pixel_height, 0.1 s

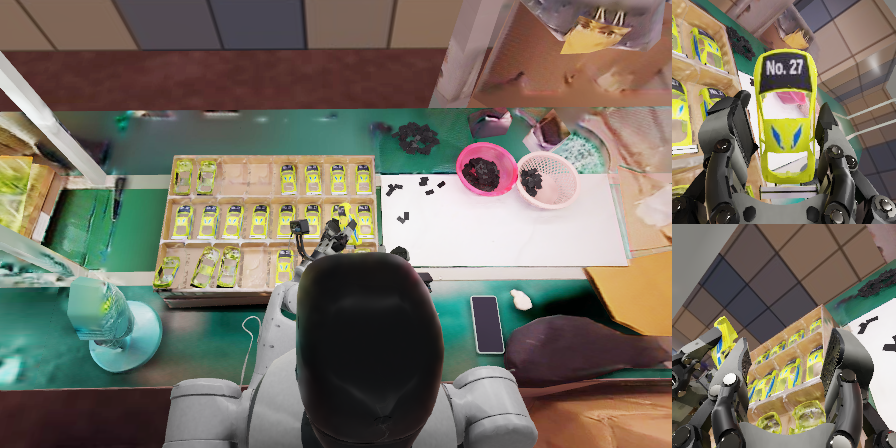R 160 1079 382, -2 -24 97, 75 64 17, 67. L 38 1055 443, 55 2 84, 49 -82 -30, 53. Camera 1281, 1 92 39, 100 -1 0

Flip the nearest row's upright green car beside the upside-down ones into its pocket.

R383243218498485536501 L354215238495513470459
